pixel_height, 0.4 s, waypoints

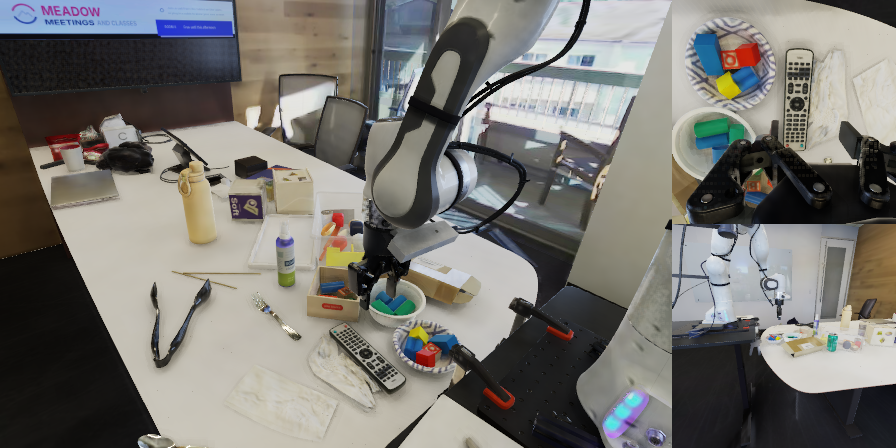R 92 474 595, -1 100 -5, -80 -4 -60, 66. Camera 648, 1 46 89, 100 -2 0

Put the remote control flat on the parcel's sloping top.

R362339050506501498501
